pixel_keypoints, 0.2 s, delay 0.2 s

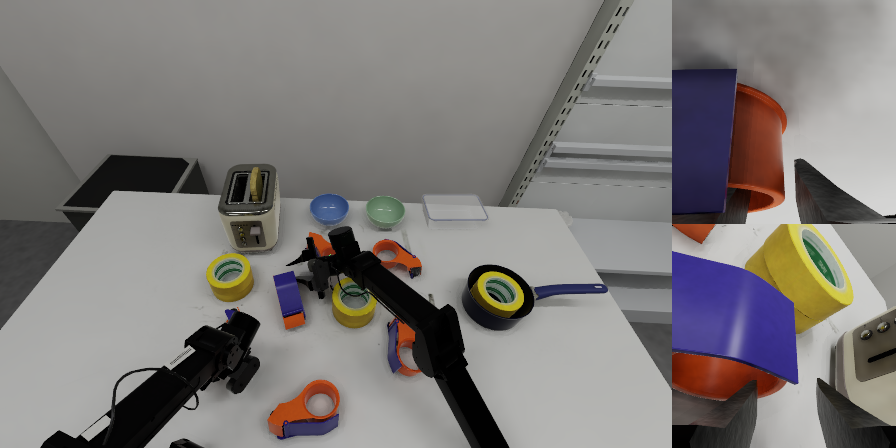R -124 133 906, -92 18 36, -20 -98 -4, 35. L -310 320 750, -54 36 76, -48 61 -63, 26. Camera 802, 2 -70 -72

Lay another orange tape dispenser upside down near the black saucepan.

R490566504453587504450563505 L381702500360720497376691503
